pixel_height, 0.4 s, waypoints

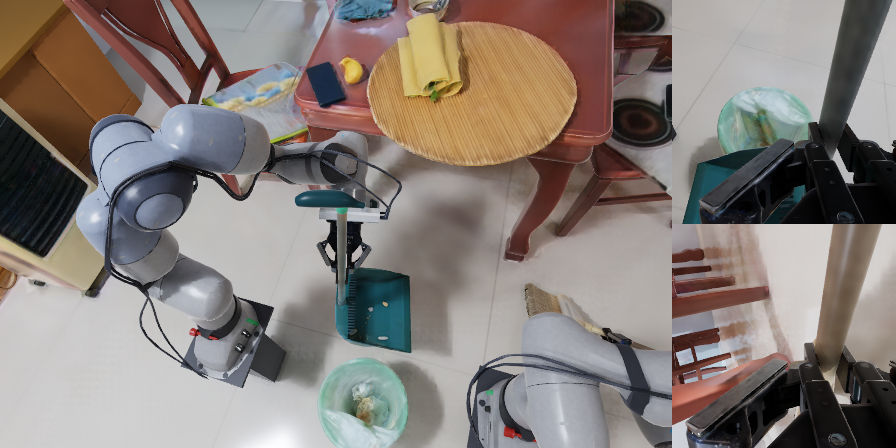R 633 1379 336, 3 44 90, -11 89 -44, 19. L -124 929 382, -14 53 -83, -99 -16 7, 19. Camera 1498, -13 86 50, 99 15 0

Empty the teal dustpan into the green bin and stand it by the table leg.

R598340062483496520481 L313299586497549501481
